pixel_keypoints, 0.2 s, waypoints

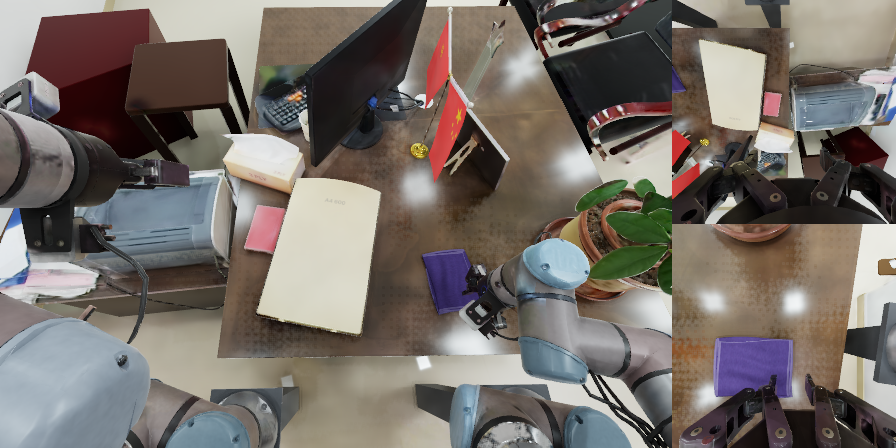R 322 187 719, -1 43 91, 15 90 -42, 43. L -263 -64 433, -1 -7 100, -100 1 -1, 87. Camera 804, 1 -42 -91

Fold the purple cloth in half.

R654606538626600534636643531
